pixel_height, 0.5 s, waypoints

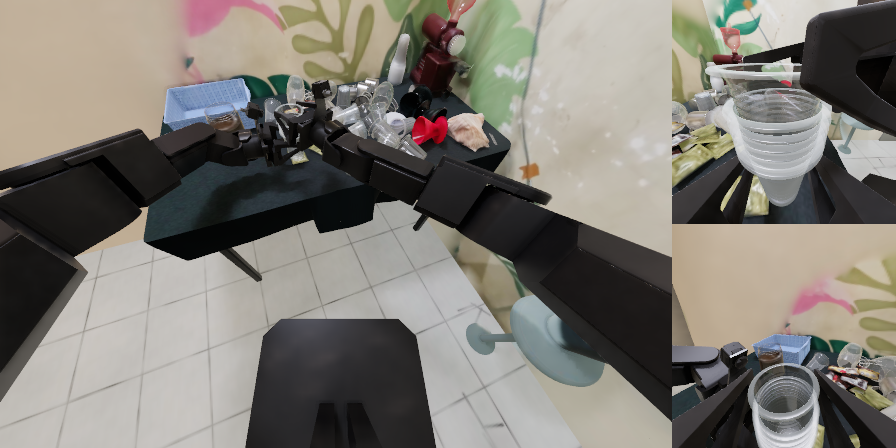R -108 274 473, -76 -14 64, 63 9 77, 67. L -105 355 473, 95 7 31, 31 0 -95, 53. Base. Camera 454, 1 86 51, 100 -1 0

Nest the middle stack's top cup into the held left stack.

R290114176500500500527 L296141098500500500494 B500500500
